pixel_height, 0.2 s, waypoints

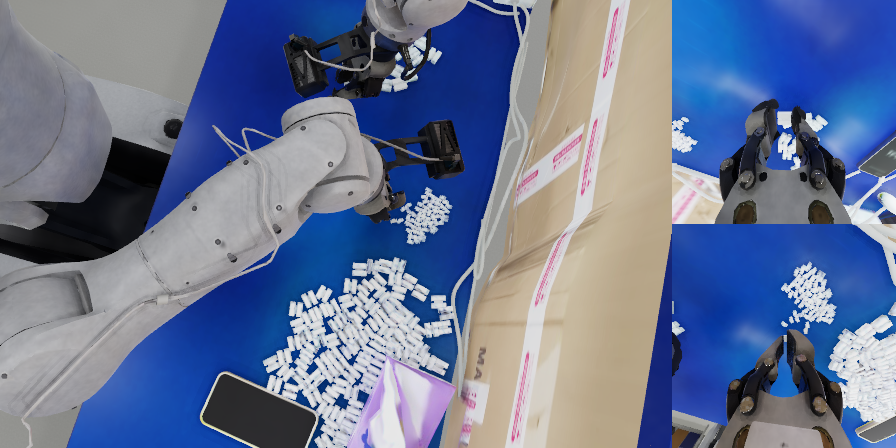R 72 756 196, 35 93 8, 22 0 -97, 3. L 17 755 363, -33 94 -10, -29 0 96, 17. Camera 790, 0 98 20, 100 0 0

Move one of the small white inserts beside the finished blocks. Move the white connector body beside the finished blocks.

R372208030505490493497 L347090035500489500483
